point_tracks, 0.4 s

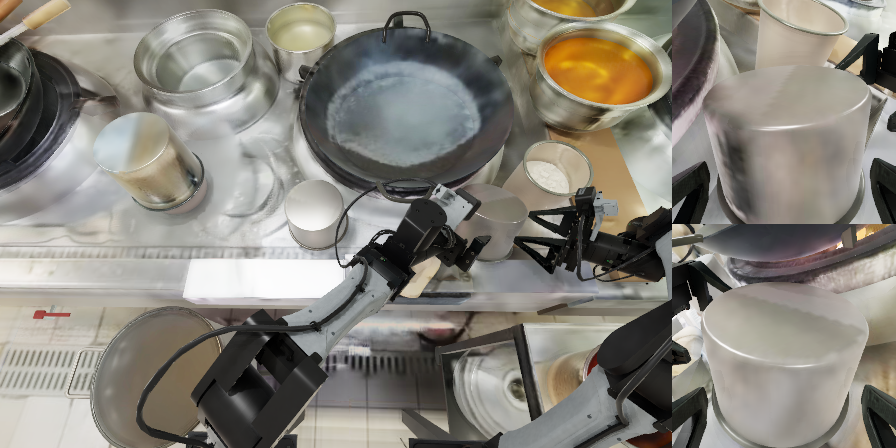R 377 8 618, -77 -31 56, 63 -50 59, 96. L 249 1 621, 81 -28 52, 57 60 -57, 97. Camera 709, -5 -42 -91
0: (606.7, 250.4, 0.552)
1: (521.4, 244.4, 0.584)
2: (537.6, 213.8, 0.652)
10: (422.5, 243.3, 0.559)
11: (488.9, 243.3, 0.588)
12: (440.9, 207.3, 0.654)

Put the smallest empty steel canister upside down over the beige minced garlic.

0: (591.1, 249.8, 0.575)
1: (511.2, 242.9, 0.600)
2: (525.5, 214.5, 0.674)
10: (427.1, 241.1, 0.573)
11: (492.4, 242.3, 0.600)
12: (444.8, 207.5, 0.670)
